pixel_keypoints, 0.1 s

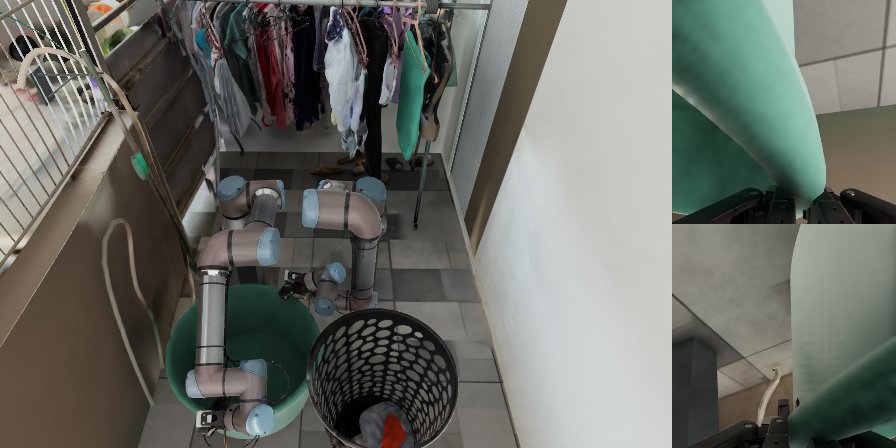R -237 280 1742, -80 32 51, -33 47 -82, 7. L -417 601 1360, -71 23 66, -33 71 -61, 7. Camera 1696, 0 -71 -71

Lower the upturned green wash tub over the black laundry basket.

R463587499442599495440602500 L390777488367779490370771486
